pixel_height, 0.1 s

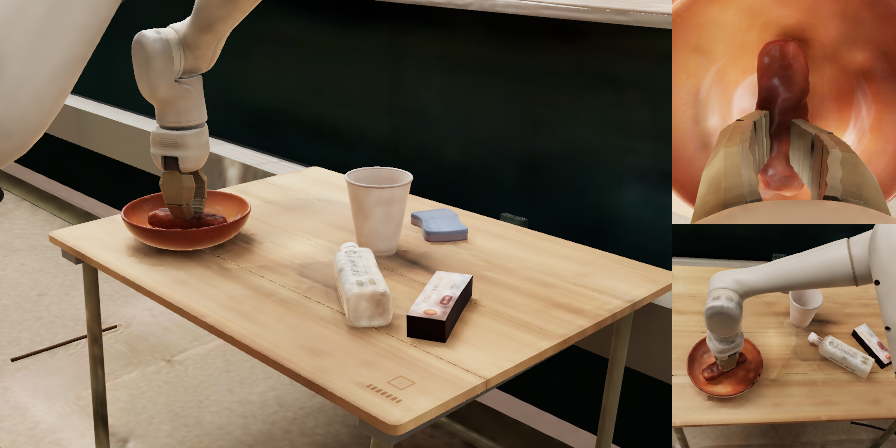R -241 482 1360, 0 100 0, -29 0 -96, 44. Camera 513, 0 34 94, 100 0 0

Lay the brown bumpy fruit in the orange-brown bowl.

R187223030500500500456
